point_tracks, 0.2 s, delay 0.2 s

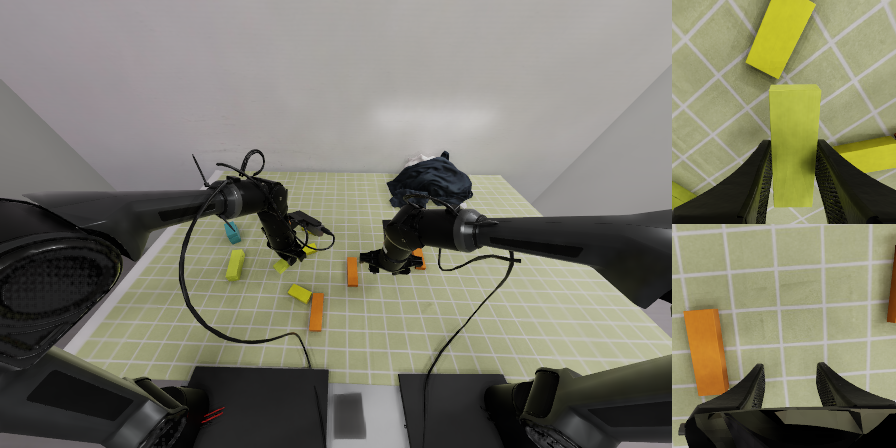R 131 123 508, 2 53 85, 100 5 -6, 44. L -131 92 518, 0 68 74, 78 46 -42, 28. Camera 504, 1 -68 -73
0: (395.3, 251.2, 0.407)
1: (372.5, 268.6, 0.510)
2: (396.4, 270.1, 0.507)
10: (278.8, 228.5, 0.430)
11: (294.4, 262.0, 0.508)
12: (282.7, 252.6, 0.528)

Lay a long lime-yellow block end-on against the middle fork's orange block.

0: (419.9, 241.9, 0.426)
1: (392.6, 256.9, 0.535)
2: (415.8, 258.6, 0.531)
10: (301.0, 230.7, 0.429)
11: (308.3, 261.8, 0.512)
12: (305.0, 256.5, 0.523)
